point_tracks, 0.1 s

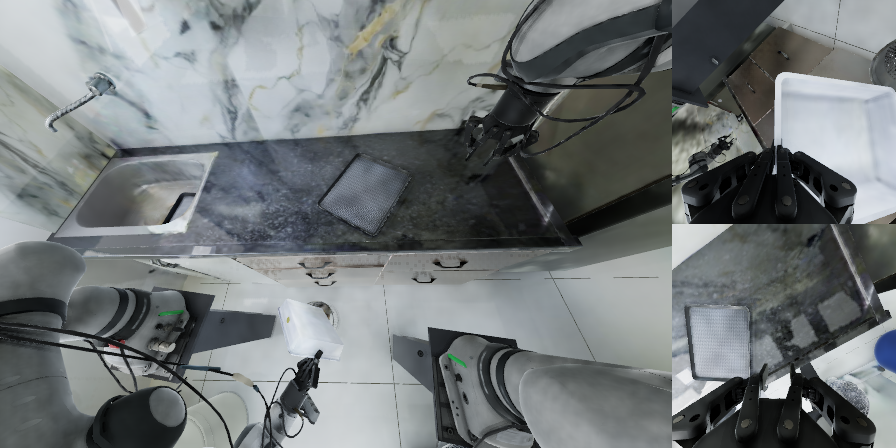R 366 -169 484, 7 46 89, 86 43 -29, 40. L -64 484 702, 56 -72 41, -55 5 84, 5. Camera 659, -7 -46 -89
0: (514.2, 112.4, 0.377)
1: (466.0, 154.6, 0.492)
2: (491.0, 162.1, 0.475)
10: (298.4, 388.3, 0.654)
11: (317.3, 351.8, 0.713)
12: (320.5, 355.4, 0.692)

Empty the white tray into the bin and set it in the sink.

0: (514.2, 112.4, 0.377)
1: (466.0, 154.7, 0.492)
2: (491.0, 162.2, 0.475)
10: (298.8, 387.8, 0.664)
11: (317.2, 352.0, 0.718)
12: (319.7, 354.9, 0.701)
